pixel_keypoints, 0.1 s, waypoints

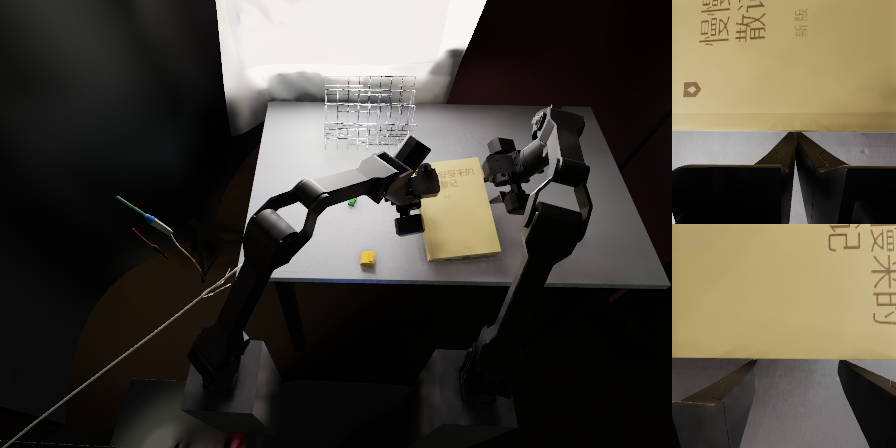R 370 -80 989, -33 40 85, -10 -91 39, 54. L 187 -57 992, 46 15 88, 11 97 -22, 0. Camera 852, 0 -55 -83

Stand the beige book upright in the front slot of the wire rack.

R688404470655464480647416476 L560442478580458478579445476
